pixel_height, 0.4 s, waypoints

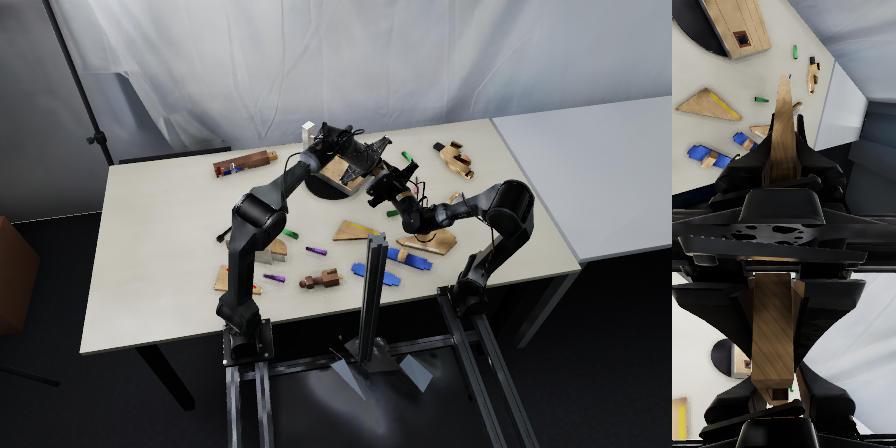R 127 903 922, -34 8 94, 69 -66 30, 30. L 110 880 900, 51 77 38, 71 -62 33, 18. Camera 1146, 0 78 63, 100 0 0

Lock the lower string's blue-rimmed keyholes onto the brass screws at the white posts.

R389179217488505501501 L376158298511502495485
